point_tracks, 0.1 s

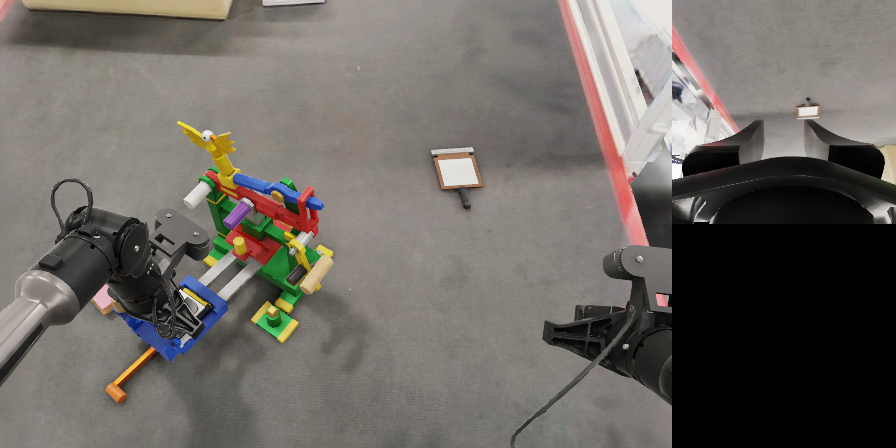R 292 104 610, 2 -6 100, -100 -4 1, 33. L -233 122 748, -1 48 88, -82 -50 27, 61. Camera 795, 0 -56 -83
0: (663.0, 349.4, 0.490)
1: (625.0, 319.0, 0.609)
2: (576.4, 316.8, 0.610)
10: (136.9, 279.2, 0.643)
11: (141.9, 298.0, 0.758)
12: (186.2, 330.9, 0.737)

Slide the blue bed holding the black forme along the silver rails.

0: (663.1, 349.5, 0.490)
1: (625.3, 319.1, 0.609)
2: (576.4, 317.0, 0.610)
10: (141.2, 279.9, 0.639)
11: (147.9, 298.9, 0.755)
12: (191.4, 330.0, 0.734)
